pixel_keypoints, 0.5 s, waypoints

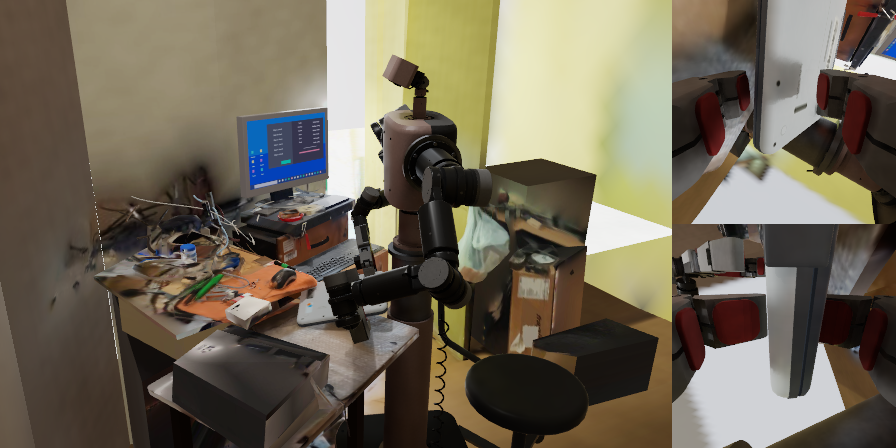R 117 208 1875, 8 58 -81, 26 77 58, 0. L 70 250 1798, 10 7 99, -26 -96 9, 77. Camera 919, 0 -94 -34

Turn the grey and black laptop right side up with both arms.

R533563500537596500538603500 L521627503519602502528644503
